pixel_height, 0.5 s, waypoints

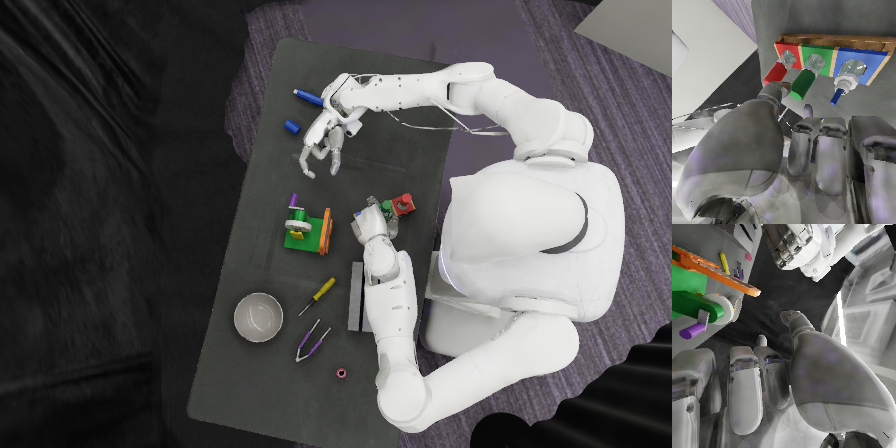R -33 1205 391, 16 28 -95, 96 -27 8, 44, tips -54 -63 200, -52 -116 198, -28 -72 101, -7 -73 95, 13 -82 86. L 131 1286 305, 30 85 42, -80 -1 59, 35, tips -49 68 196, -48 113 196, -26 75 101, -7 77 96, 12 80 85. Camera 1402, 0 98 21, 100 0 0

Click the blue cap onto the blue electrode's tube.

R316169141565484525502t500499500i500501500m500500500 L383212120500500500503t500500500i500500500m500500500
